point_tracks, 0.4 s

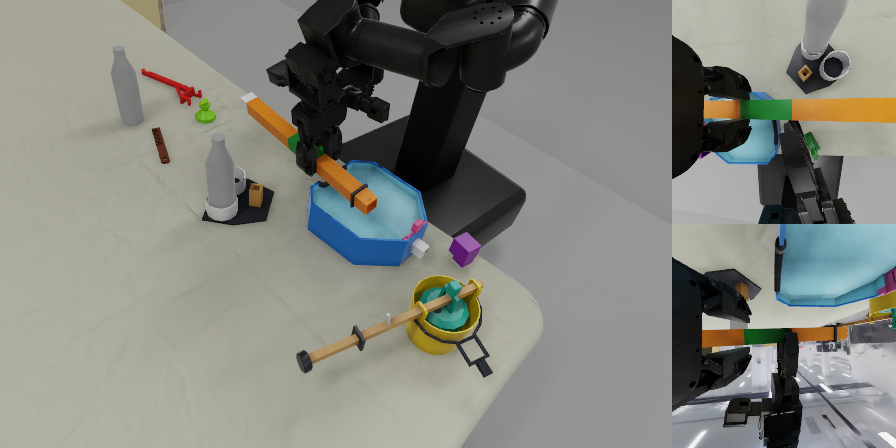R -73 -197 1126, -48 67 -57, 4 -64 -77, 47. L -33 -131 1078, 5 63 78, 75 -54 39, 33. Camera 865, 13 -68 -72
0: (329.7, 110.0, 1.195)
1: (304.4, 149.0, 1.152)
2: (304.1, 126.3, 1.100)
10: (316.4, 121.0, 0.984)
11: (329.8, 158.4, 1.088)
12: (311.5, 170.3, 1.067)

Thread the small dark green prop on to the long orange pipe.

0: (332.7, 106.4, 1.199)
1: (307.7, 145.3, 1.156)
2: (307.6, 122.0, 1.104)
10: (316.4, 120.9, 0.984)
11: (324.2, 162.0, 1.082)
12: (317.2, 166.5, 1.074)
